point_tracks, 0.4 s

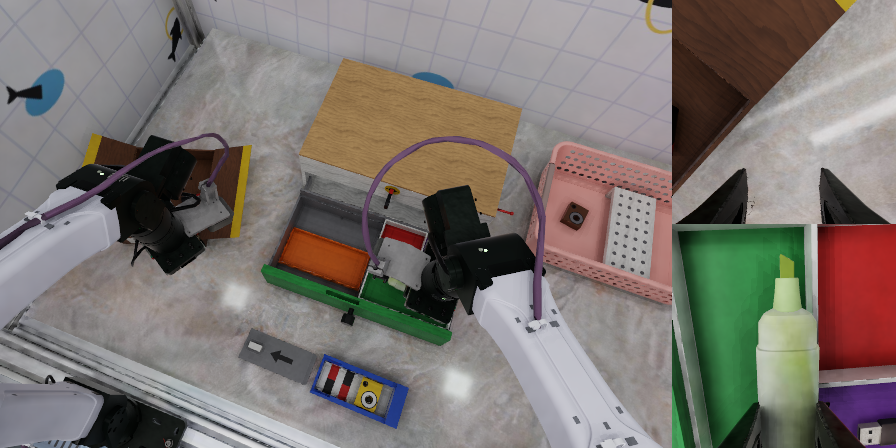R 130 100 679, -15 24 96, 38 -88 28, 24. L -251 41 714, -2 29 96, 63 74 -21, 33. Camera 753, 0 -38 -92
0: (448.8, 278.1, 0.564)
1: (413.8, 300.5, 0.673)
2: (422.9, 274.8, 0.686)
10: (157.8, 228.4, 0.599)
11: (193.9, 261.1, 0.708)
12: (175.9, 236.7, 0.719)

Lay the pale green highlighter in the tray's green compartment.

0: (447.4, 283.2, 0.572)
1: (413.8, 306.7, 0.679)
2: (419.7, 287.5, 0.690)
10: (137.8, 196.1, 0.612)
11: (173.0, 229.7, 0.724)
12: (162.4, 205.6, 0.734)
